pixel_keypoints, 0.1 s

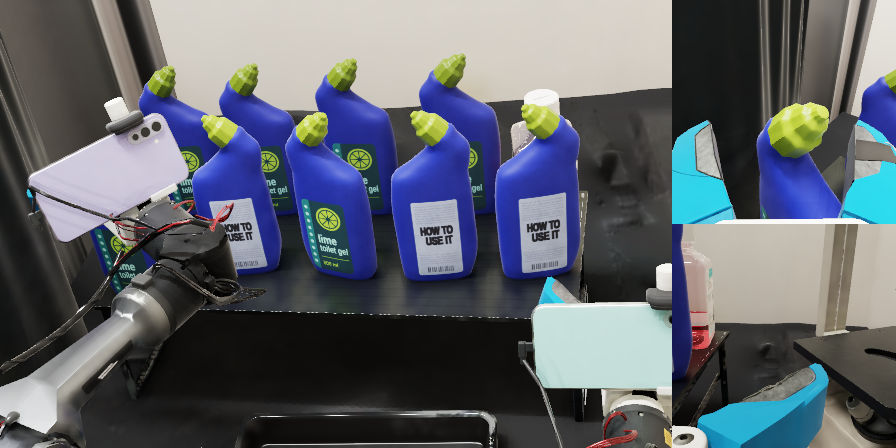R 300 61 969, 25 -59 77, 96 5 -28, 141. L -297 -66 1123, -54 -35 76, 81 -44 38, 119. Camera 883, -16 -81 -57

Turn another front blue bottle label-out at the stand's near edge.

R790712500 L287471492309382494196456495
